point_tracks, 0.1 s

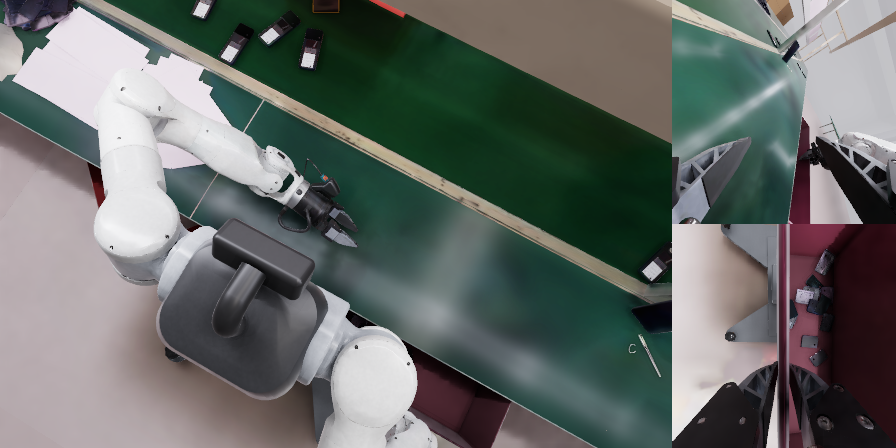R 132 463 1138, -9 6 99, 48 -87 10, 11. L 39 30 1050, 78 59 20, -7 40 -91, 80. Camera 1126, 0 -18 -98
0: (396.9, 417.9, 1.018)
1: (383.6, 405.7, 1.136)
2: (389.1, 395.0, 1.139)
10: (312.6, 206.8, 1.026)
11: (351.2, 245.6, 1.004)
12: (352.8, 227.9, 1.095)

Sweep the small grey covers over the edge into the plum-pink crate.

0: (392.1, 427.7, 1.014)
1: (380.0, 412.8, 1.132)
2: (383.7, 405.8, 1.134)
10: (299.3, 200.1, 1.017)
11: (337.1, 239.8, 0.995)
12: (340.4, 222.5, 1.086)
